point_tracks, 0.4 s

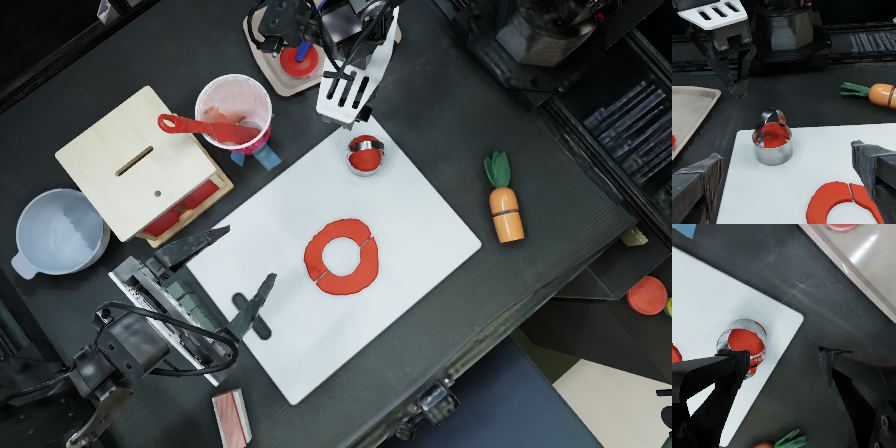R 34 -167 608, 2 12 99, 38 -92 10, 50. L -97 35 492, 70 -67 24, 70 72 -4, 62. Camera 693, 0 -13 -99
0: (365.4, 51.3, 0.489)
1: (351.8, 120.2, 0.604)
2: (371.8, 72.8, 0.612)
10: (154.5, 339.0, 0.463)
11: (271.5, 284.6, 0.490)
12: (218.1, 228.7, 0.494)

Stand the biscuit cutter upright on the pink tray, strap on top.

0: (373.2, 81.7, 0.483)
1: (364.1, 148.2, 0.597)
2: (368.2, 96.7, 0.607)
10: (154.5, 339.0, 0.463)
11: (271.5, 284.6, 0.490)
12: (218.1, 228.7, 0.493)
